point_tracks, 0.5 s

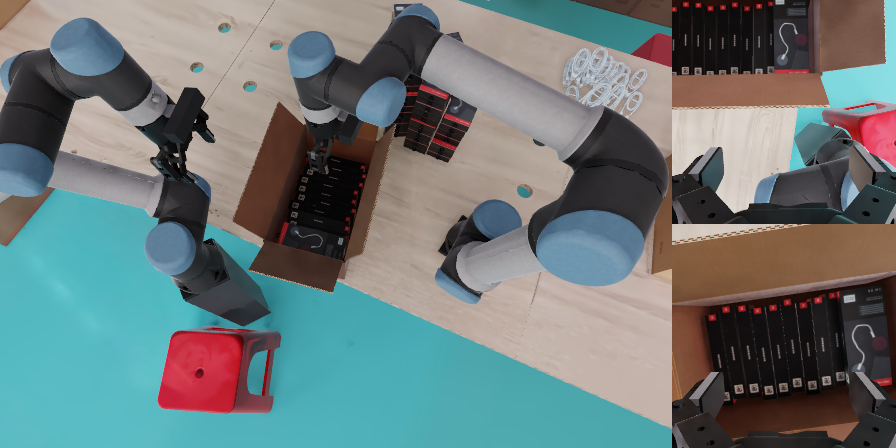R -9 -158 882, 11 39 91, -39 86 -32, 84. L -267 -129 781, 26 39 88, -27 91 -33, 85. Camera 1122, -1 -35 -94
0: (324.7, 119.9, 0.772)
1: (341.1, 135.4, 0.898)
2: (322.6, 172.8, 0.865)
10: (162.3, 121.4, 0.675)
11: (191.3, 182.1, 0.764)
12: (211.3, 137.1, 0.798)

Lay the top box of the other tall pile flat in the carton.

0: (353.0, 25.1, 0.819)
1: (374.4, 62.8, 0.933)
2: (337.4, 82.2, 0.913)
10: (162.5, 121.5, 0.675)
11: (191.4, 182.2, 0.764)
12: (211.4, 137.1, 0.798)
